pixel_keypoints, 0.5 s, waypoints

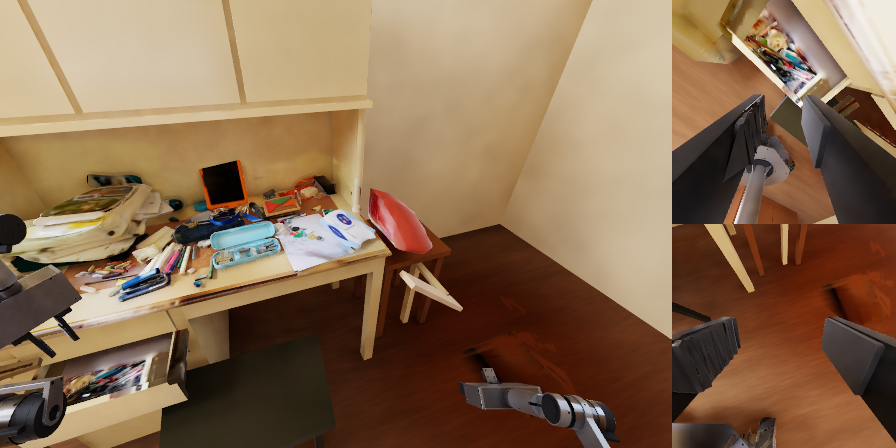R 397 462 762, -1 42 91, 100 0 1, 72. L -602 257 592, -1 82 57, 46 -50 73, 33. Base. Camera 627, 0 -82 -57

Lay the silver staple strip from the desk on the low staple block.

R664755499624746500657746499 L190623499238663496213689504 B524496475
